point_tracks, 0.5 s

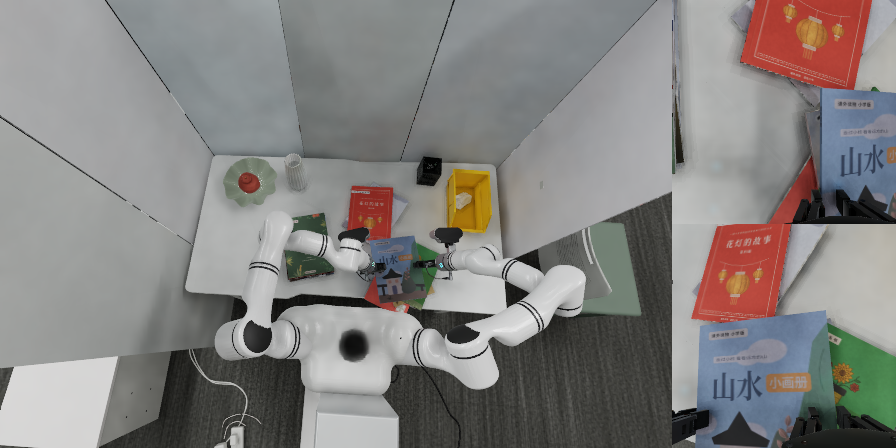R 298 147 1235, -31 18 93, 95 -1 31, 22. L 142 167 1224, 32 27 91, 94 -22 -27, 15. Camera 1310, 0 -30 -95
0: (439.3, 262.9, 1.123)
1: (414.5, 265.6, 1.228)
2: (424.6, 265.1, 1.241)
10: (367.9, 265.6, 1.115)
11: (380.8, 270.2, 1.219)
12: (371.4, 272.0, 1.228)

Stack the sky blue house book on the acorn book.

0: (395.1, 252.5, 1.124)
1: (374.0, 255.8, 1.229)
2: (383.8, 255.0, 1.242)
10: (331.8, 253.6, 1.121)
11: (349.7, 258.9, 1.222)
12: (341.3, 260.8, 1.232)
